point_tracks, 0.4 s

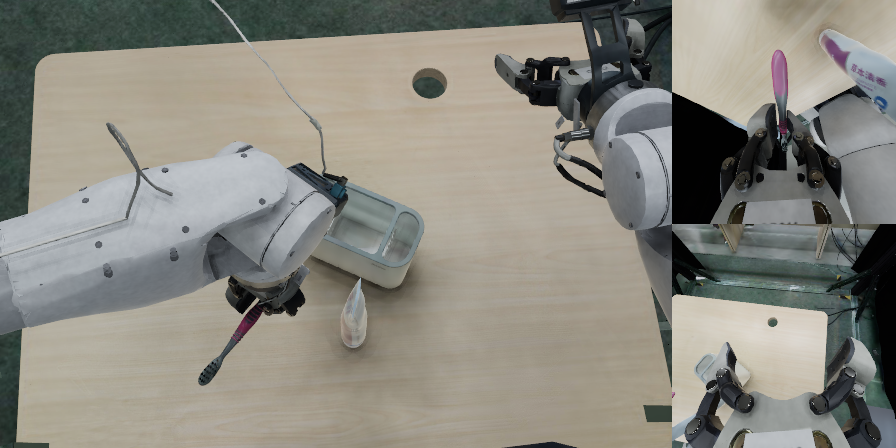R 226 -180 870, -19 -58 79, 98 -19 9, 126. L -77 81 919, -6 38 92, 81 56 -18, 11. Camera 1057, 0 -34 -94
0: (609.1, 103.1, 0.775)
1: (488.6, 60.7, 0.864)
2: (625.1, 35.4, 0.877)
10: (262.7, 261.2, 0.809)
11: (275.9, 307.7, 0.917)
12: (253.0, 291.2, 0.922)

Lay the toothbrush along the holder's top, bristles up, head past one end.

10: (286.5, 224.3, 0.783)
11: (289.1, 271.1, 0.893)
12: (278.1, 256.2, 0.897)
